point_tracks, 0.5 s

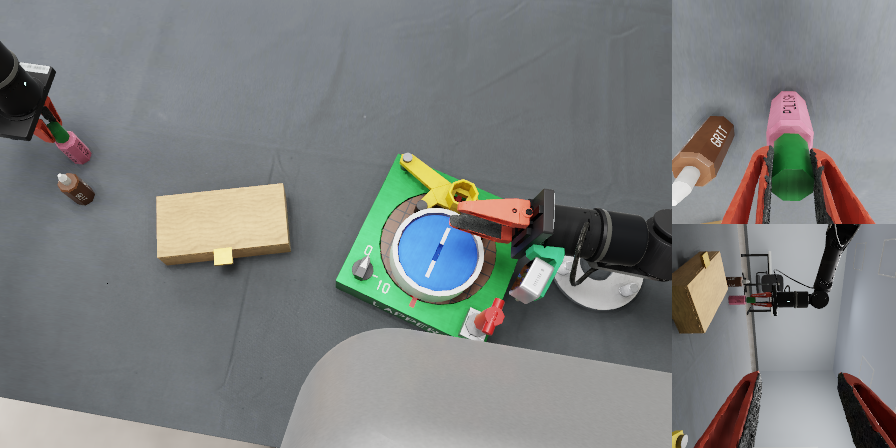R 152 -13 621, -99 -14 4, 0 -32 -95, 43. L -412 -138 783, 0 31 95, 16 -94 31, 19. Camera 787, 0 -32 -95
0: (571.9, 227.7, 0.615)
1: (461.3, 221.8, 0.651)
2: (474.3, 203.4, 0.590)
10: (6.2, 83.4, 0.669)
11: (58.4, 117.6, 0.789)
12: (49.8, 141.5, 0.777)

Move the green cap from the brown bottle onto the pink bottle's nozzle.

0: (571.8, 227.7, 0.615)
1: (461.1, 221.9, 0.651)
2: (474.2, 203.3, 0.590)
10: (8.4, 85.6, 0.673)
11: (61.0, 114.4, 0.795)
12: (49.0, 148.1, 0.778)
